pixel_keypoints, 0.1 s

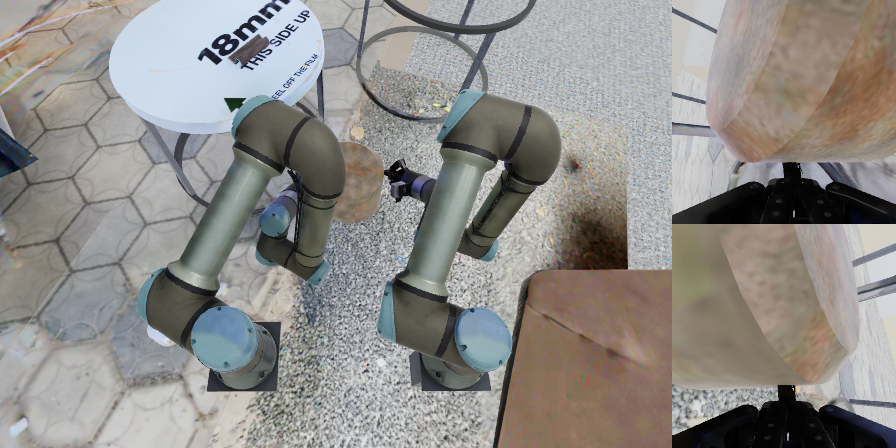R 172 -175 1284, -48 -38 79, -6 -89 -46, 0. L -91 -143 1268, 25 -45 86, 6 89 45, 0. Camera 1236, 2 -47 -88

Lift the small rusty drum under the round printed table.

R567435498545427499545415495 L458456496471440497470428493
